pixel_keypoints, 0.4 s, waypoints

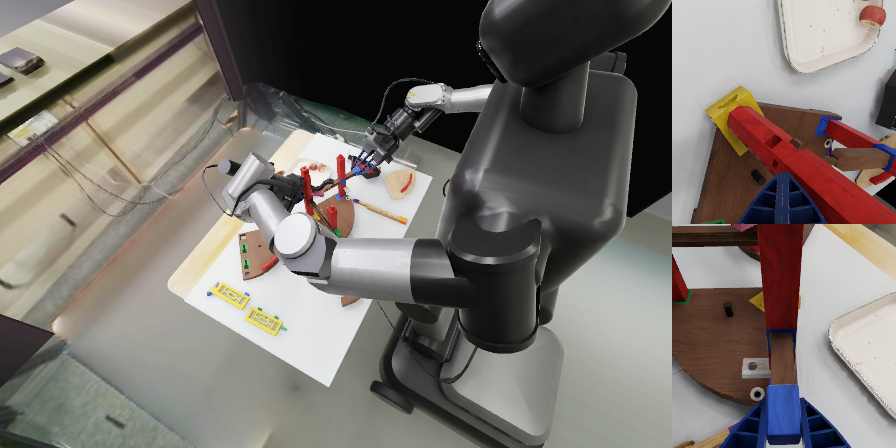R 72 -179 1040, -70 69 19, -58 -70 42, 18. L -105 -80 947, 33 3 94, 44 -89 -13, 0. Camera 910, 0 -51 -86

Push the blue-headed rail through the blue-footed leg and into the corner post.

R545384498521426501517421494 L447454500
